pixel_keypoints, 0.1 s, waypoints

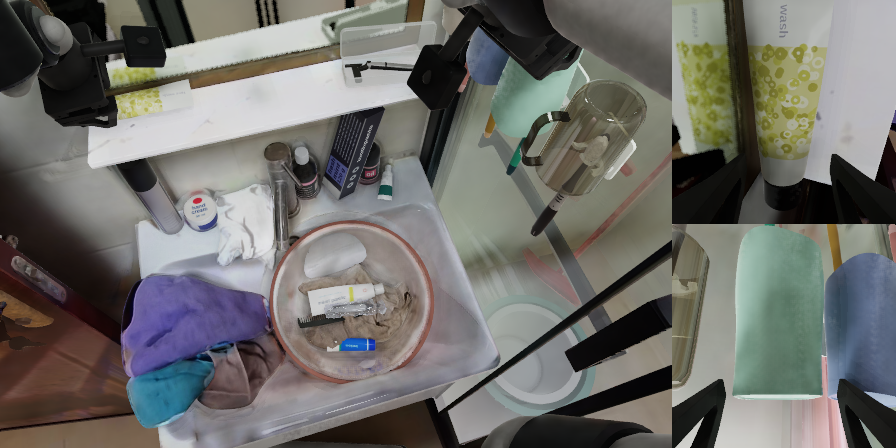R 197 -180 454, 60 8 79, -49 -75 45, 70. L -304 -157 617, -2 20 98, 30 94 -18, 53. Camera 954, -1 -48 -88

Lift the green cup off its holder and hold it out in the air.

R668148537741277527675196530 L222253520278366516265288517
